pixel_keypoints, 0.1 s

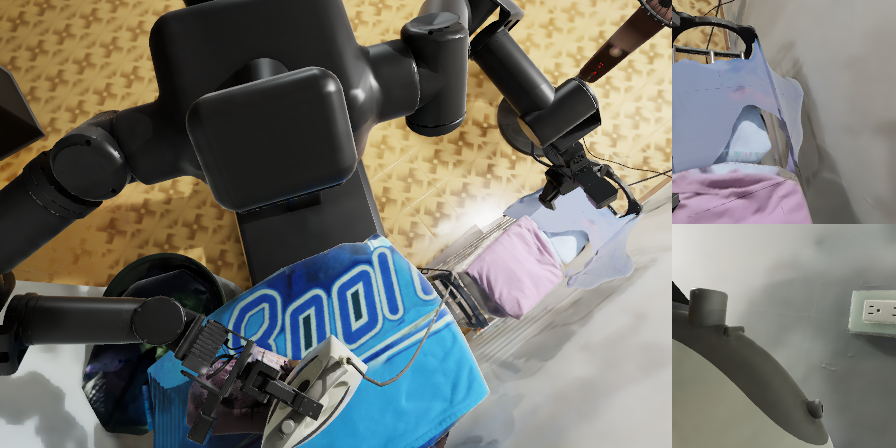R -41 312 689, 89 45 -8, -10 35 93, 24. L 576 -68 983, 54 45 71, -79 56 25, 106. Camera 938, 0 -20 -98

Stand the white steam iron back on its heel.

R429715484493763498491766464 L730418500713479499760436501
